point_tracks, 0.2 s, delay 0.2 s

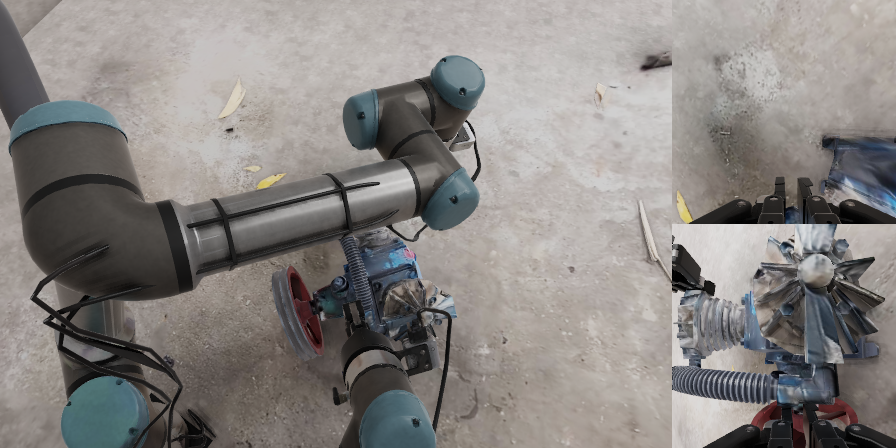R 28 156 820, -12 -19 97, 23 95 22, 13. L 116 -62 982, -17 44 88, 32 87 -37, 13. Camera 1011, 0 -55 -83
0: (367.1, 357.0, 0.703)
1: (351.4, 313.6, 0.816)
2: (356.1, 332.7, 0.823)
10: (416.8, 155.7, 0.876)
11: (400.6, 198.4, 0.975)
12: (394.2, 183.4, 0.988)

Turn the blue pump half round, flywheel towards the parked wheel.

0: (372.1, 358.1, 0.701)
1: (354.8, 314.3, 0.814)
2: (359.9, 333.4, 0.822)
10: (412.9, 155.9, 0.879)
11: (397.0, 198.5, 0.979)
12: (390.4, 183.8, 0.991)
